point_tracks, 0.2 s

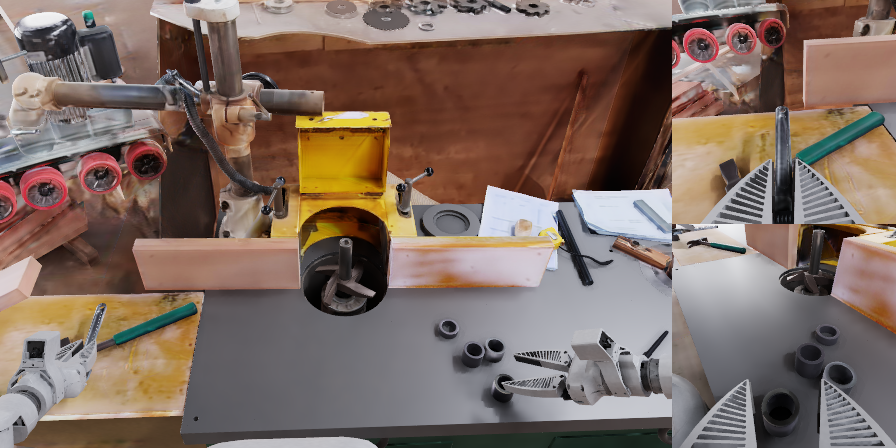R 361 296 1092, -69 17 70, 50 -58 64, 66. L -513 252 1117, -3 -17 98, 100 4 4, 19. Camera 1030, 1 -74 -67
0: (576.2, 373.3, 1.008)
1: (509.7, 388.3, 1.065)
2: (522.3, 356.0, 1.120)
10: (58.5, 372.4, 0.999)
11: (95.4, 347.1, 1.118)
12: (76.2, 346.5, 1.117)

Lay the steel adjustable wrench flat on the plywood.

0: (576.1, 376.1, 1.008)
1: (509.8, 391.9, 1.064)
2: (522.3, 359.3, 1.120)
10: (34.7, 376.7, 1.002)
11: (62.5, 352.1, 1.121)
12: (51.3, 353.6, 1.117)
